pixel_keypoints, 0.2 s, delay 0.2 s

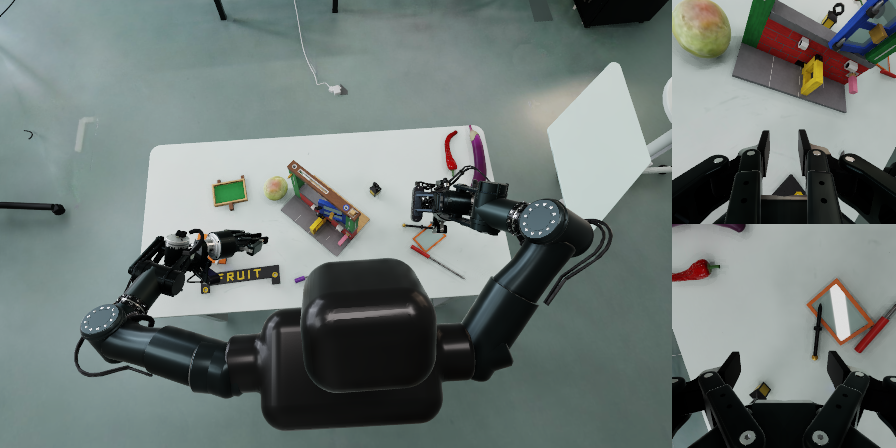R 287 -47 1131, 2 -1 100, -7 100 1, 83. L -221 43 1148, 63 -10 77, 74 35 -57, 29. Camera 1214, -1 -31 -95

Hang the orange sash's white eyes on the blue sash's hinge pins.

R609474500599448500597504500 L381520493419531503408514502
